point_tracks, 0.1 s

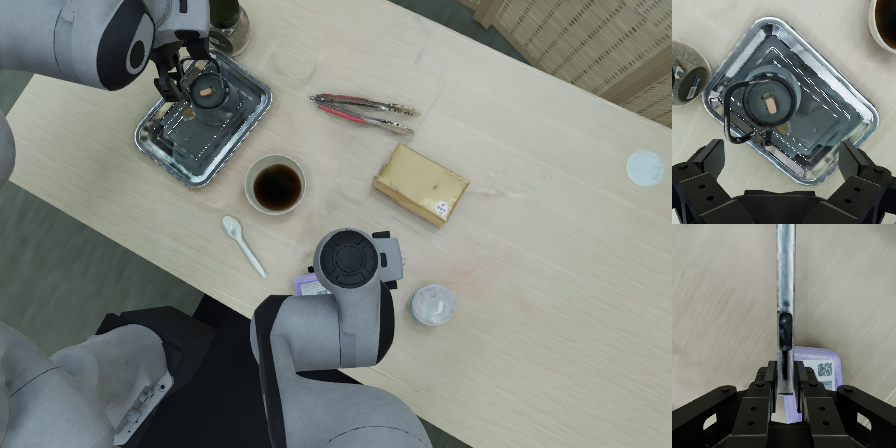R 8 84 910, -2 13 99, 13 98 -12, 13. L -259 -259 831, -1 12 99, 5 99 -12, 85. Camera 1001, 0 -12 -99
0: (342.5, 266.8, 0.791)
1: (339.0, 260.6, 0.912)
2: (341.2, 278.4, 0.908)
10: (156.4, 33.0, 0.712)
11: (182.2, 99.3, 0.824)
12: (181.3, 39.9, 0.837)

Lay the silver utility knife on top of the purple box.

0: (314.0, 280.7, 0.785)
1: (316.3, 275.8, 0.905)
2: (317.8, 286.7, 0.903)
10: (156.5, 33.0, 0.711)
11: (182.2, 99.3, 0.824)
12: (181.4, 39.8, 0.837)
